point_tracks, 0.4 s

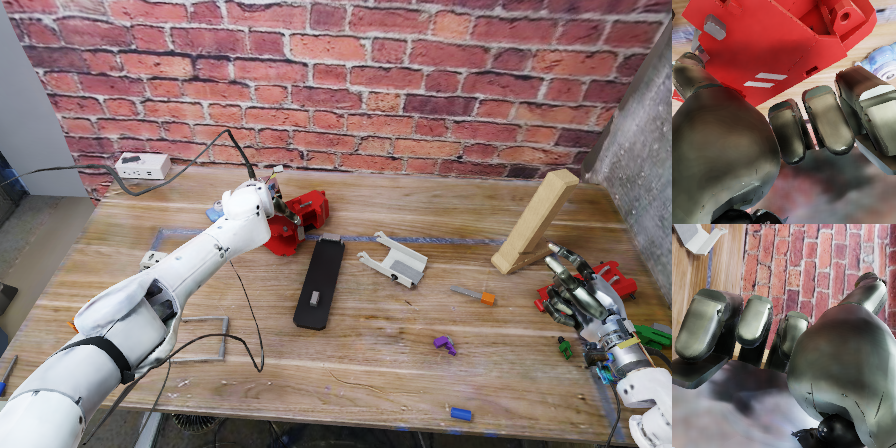R 370 62 767, -70 -68 22, -44 17 -88, 93, tips -13 -110 247, -12 -220 248, 12 -136 156, 36 -137 150, 50 -146 133. L -130 -28 1104, 26 61 75, -52 -57 64, 93, tips -53 120 230, -54 229 225, -16 150 130, 6 152 125, 21 163 111. Camera 880, 0 -68 -74
0: (603.3, 308.5, 0.740)
1: (546.7, 252.2, 0.816)
2: (545.7, 267.7, 0.717)
3: (-0.013, -0.110, 0.247)
4: (-0.012, -0.220, 0.248)
5: (0.012, -0.136, 0.156)
6: (0.036, -0.137, 0.150)
7: (0.050, -0.146, 0.133)
10: (266.9, 180.8, 1.014)
11: (275.1, 201.2, 1.140)
12: (295.0, 225.9, 1.068)
13: (-0.053, 0.120, 0.230)
14: (-0.054, 0.229, 0.225)
15: (-0.016, 0.150, 0.130)
16: (0.006, 0.152, 0.125)
17: (0.021, 0.163, 0.111)

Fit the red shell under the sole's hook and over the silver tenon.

0: (603.3, 308.4, 0.740)
1: (546.7, 251.9, 0.817)
2: (545.7, 267.8, 0.715)
3: (-0.013, -0.110, 0.248)
10: (269.8, 184.9, 1.023)
11: (277.4, 204.4, 1.151)
12: (297.8, 229.6, 1.076)
13: (-0.053, 0.121, 0.230)
14: (-0.054, 0.228, 0.225)
